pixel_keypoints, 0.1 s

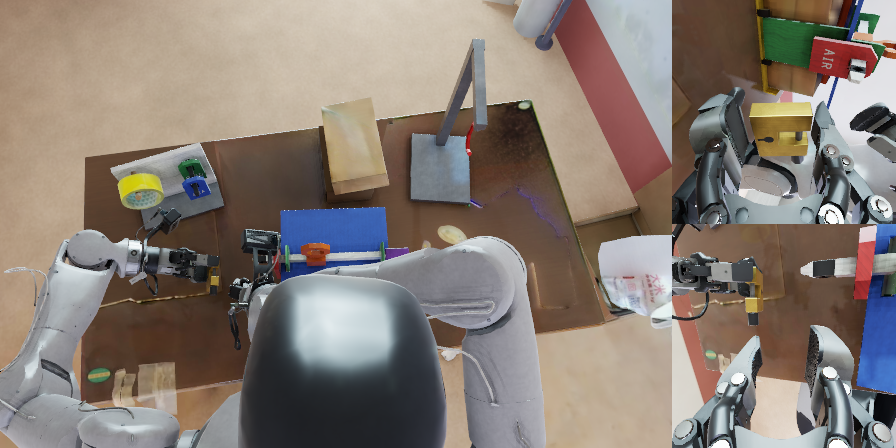R -173 121 1038, -39 -13 91, 91 11 40, 39. L -273 90 1149, 92 11 39, 40 -37 -84, 53. Camera 1224, 1 -35 -93

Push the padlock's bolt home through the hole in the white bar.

R429615500398589499430592501 L333544498391543498390549471
